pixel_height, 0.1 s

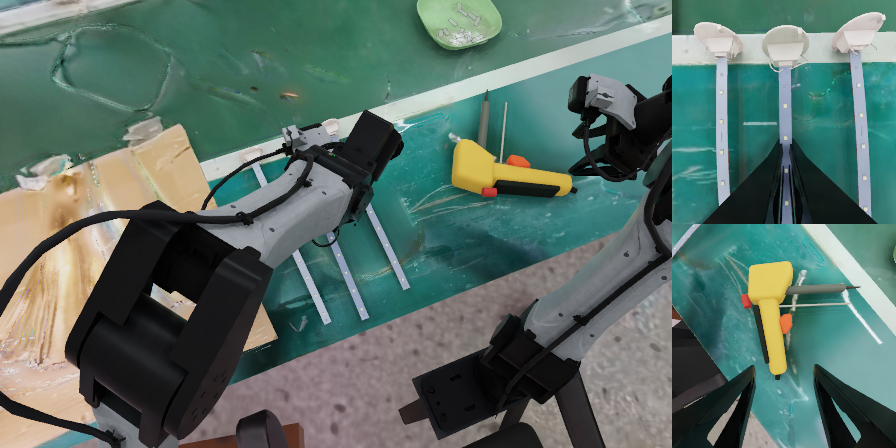R 368 599 389, -45 88 13, 26 0 96, 62. L -13 671 343, -20 87 44, 92 1 38, 9. Camera 695, 3 91 41, 100 -3 0

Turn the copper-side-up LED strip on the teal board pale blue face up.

R578156086497500502501 L313200022500500500491
